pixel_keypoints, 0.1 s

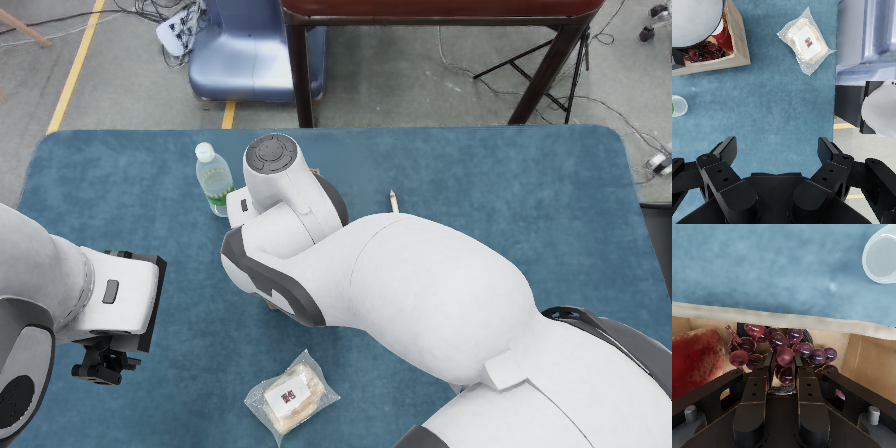R -98 26 855, -4 36 93, -23 -91 34, 20. L -253 129 541, 1 39 92, -4 92 -39, 85. Camera 864, 0 -39 -92

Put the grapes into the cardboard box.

R449485503455535501450504504
